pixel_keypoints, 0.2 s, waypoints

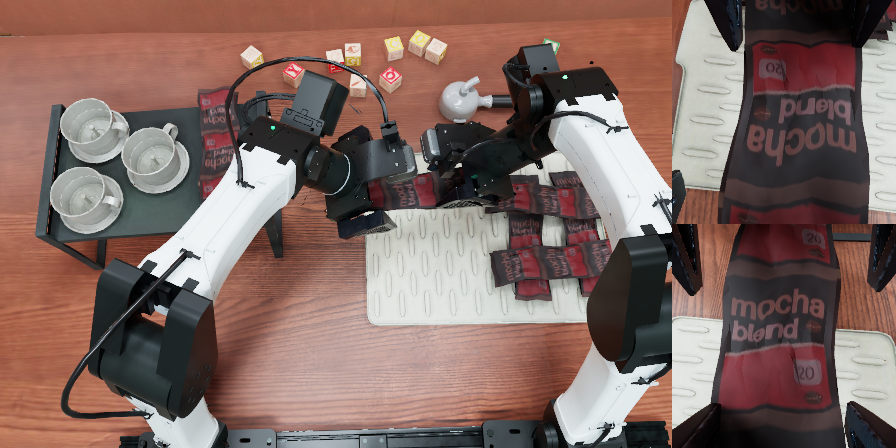R 154 -56 799, -61 35 71, -11 -93 36, 56. L 65 -44 799, 65 21 73, 12 92 -37, 100. Camera 895, -3 -35 -94

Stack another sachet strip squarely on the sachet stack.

R675387500608460509603425491 L489420500551515499539398501
